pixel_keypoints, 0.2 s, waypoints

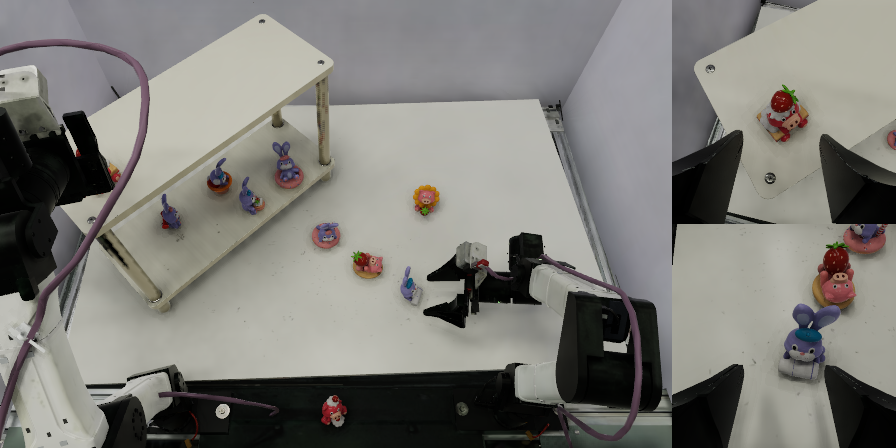R 187 135 952, -95 0 32, 17 -83 53, 66. L -350 -80 652, -21 -54 82, 97 -20 11, 64. Camera 952, 0 -51 -86

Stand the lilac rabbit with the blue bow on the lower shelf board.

R640601529575625530581563529 L214478503271401503207419503
